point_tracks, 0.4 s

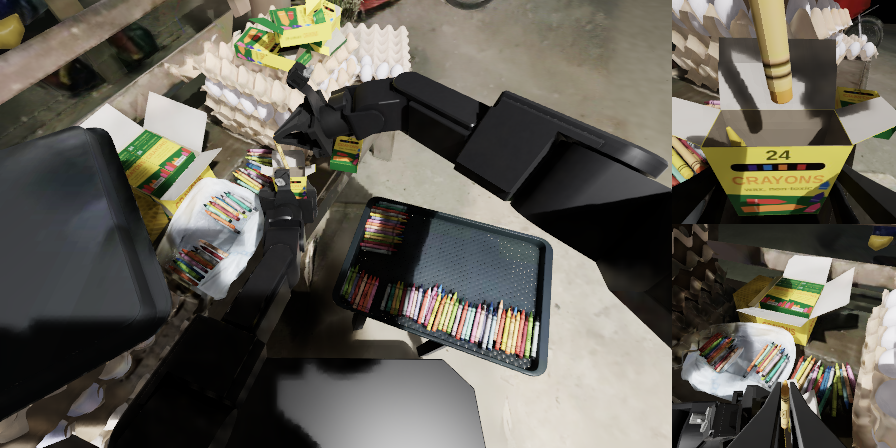R -100 -158 539, -91 16 37, 6 -85 52, 6. L -101 -88 675, -3 -72 69, 100 -2 2, 70. Base. Camera 596, 1 -50 -86
0: (342.0, 117.1, 0.495)
1: (279.6, 141.9, 0.533)
2: (281.9, 131.7, 0.546)
10: (286.9, 223.4, 0.592)
11: (311.2, 184.8, 0.676)
12: (271.3, 185.7, 0.674)
base: (0.000, 0.000, 0.000)

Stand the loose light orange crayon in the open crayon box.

0: (339.9, 123.8, 0.511)
1: (280.1, 146.8, 0.551)
2: (281.9, 138.8, 0.562)
10: (286.9, 223.3, 0.592)
11: (310.0, 184.9, 0.676)
12: (272.5, 185.7, 0.674)
